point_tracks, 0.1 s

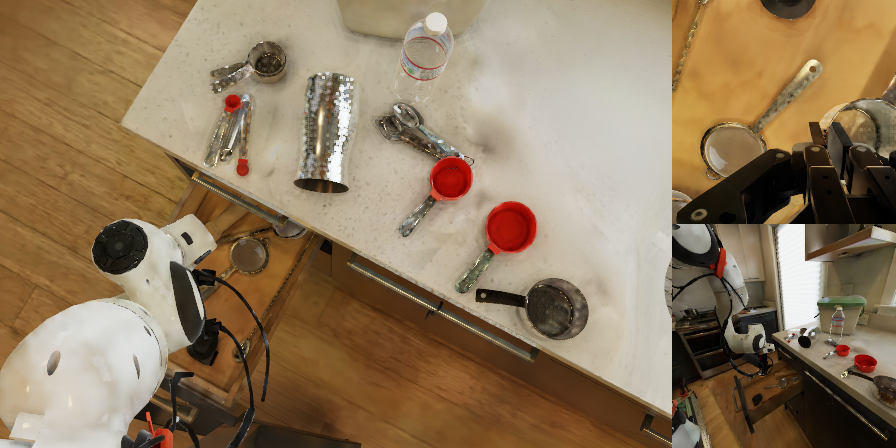R -262 98 1067, 0 21 98, -99 -11 2, 7. Camera 884, 1 -19 -98
0: (168.9, 270.7, 0.950)
1: (194.7, 280.6, 1.067)
2: (179.8, 278.9, 1.068)

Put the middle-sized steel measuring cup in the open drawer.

0: (176.1, 272.1, 1.006)
1: (198.0, 280.0, 1.123)
2: (187.4, 278.6, 1.124)
